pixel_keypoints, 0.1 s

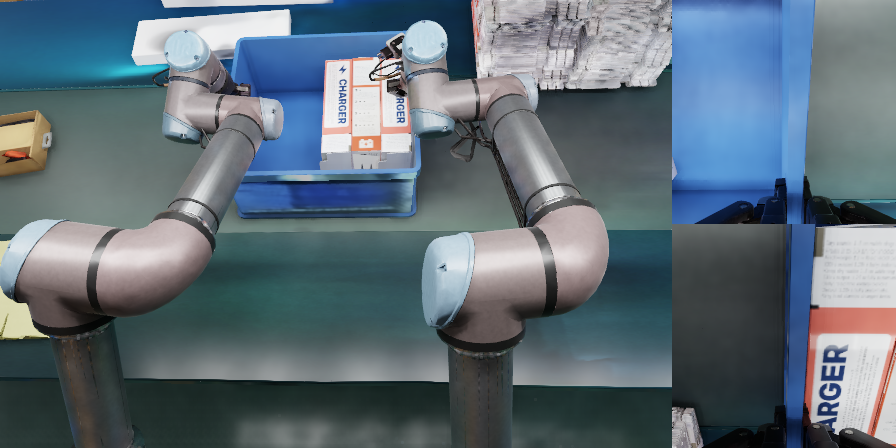R 181 -295 1239, 9 6 99, -100 2 9, 13. L -249 -291 1277, 7 6 100, -100 1 7, 13. Camera 1160, -8 -46 -88

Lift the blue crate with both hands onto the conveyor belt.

R583283501583308501574308500 L381294501391317501399317502
